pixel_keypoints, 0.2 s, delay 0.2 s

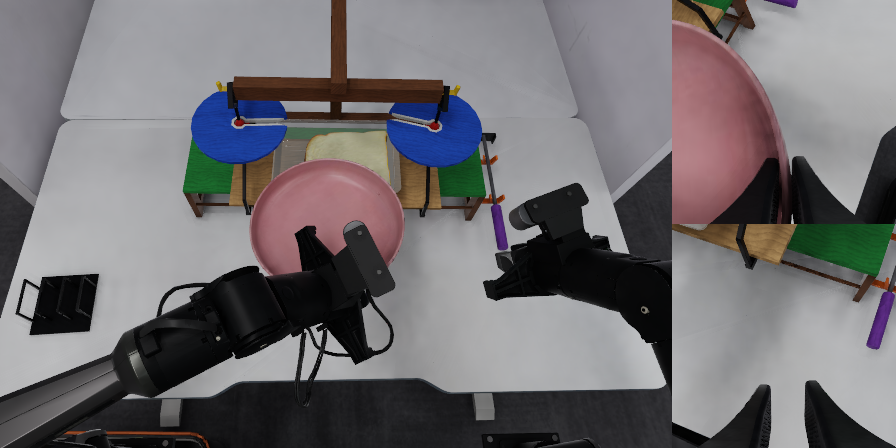R 231 44 618, -26 -7 96, 92 -32 23, 18. L 34 78 594, 50 1 87, 42 87 -25, 6. Camera 849, 2 -45 -89

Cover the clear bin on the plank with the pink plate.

R793653515730588520757594506 L482603510536598507530576504
